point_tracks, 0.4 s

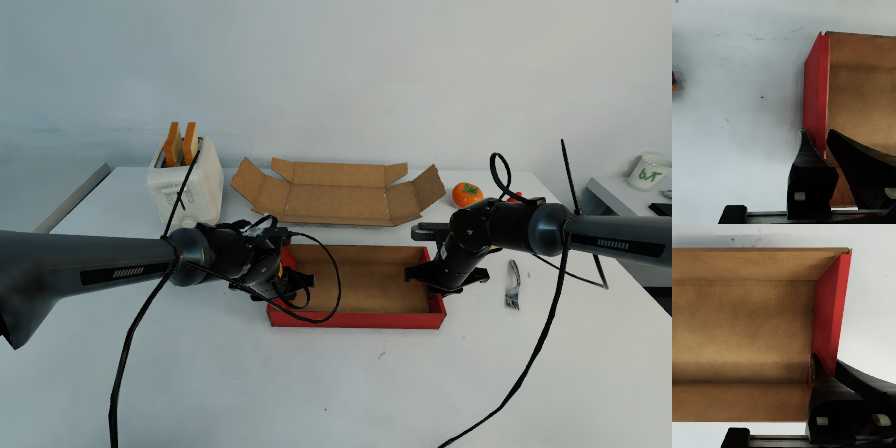R 193 134 556, -1 62 78, 100 1 1, 8. L -110 133 554, 1 45 89, 100 -2 0, 28. Camera 512, 2 -73 -68
0: (455.0, 260.0, 0.462)
1: (426.9, 291.9, 0.556)
2: (441.2, 292.0, 0.556)
10: (266.1, 273.8, 0.447)
11: (292.5, 291.5, 0.554)
12: (267.8, 292.1, 0.554)

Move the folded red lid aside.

0: (455.4, 260.6, 0.462)
1: (429.5, 292.9, 0.555)
2: (439.7, 293.0, 0.556)
10: (264.5, 290.2, 0.443)
11: (284.9, 292.8, 0.559)
12: (270.9, 292.6, 0.558)
